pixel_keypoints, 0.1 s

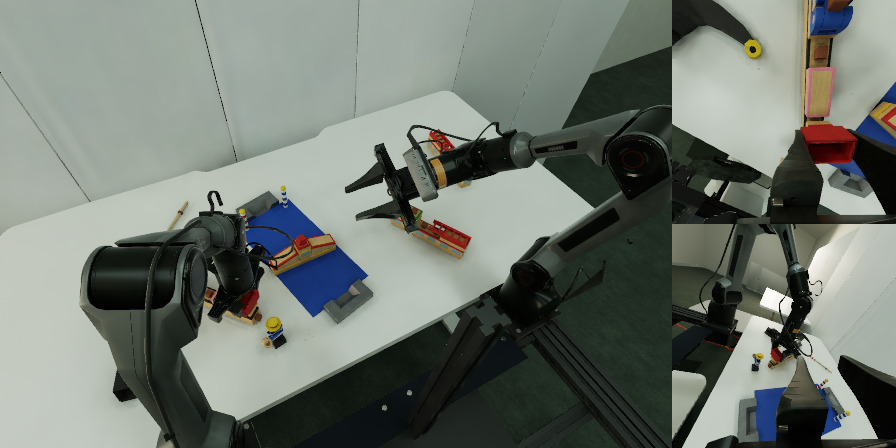R 37 -39 697, -94 34 -5, -34 -92 21, 45. L -185 151 809, -2 62 78, 40 -71 58, 51. Camera 804, 0 -63 -78

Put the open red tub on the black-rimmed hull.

R585432500529494499515439501 L397563502411602487404621516
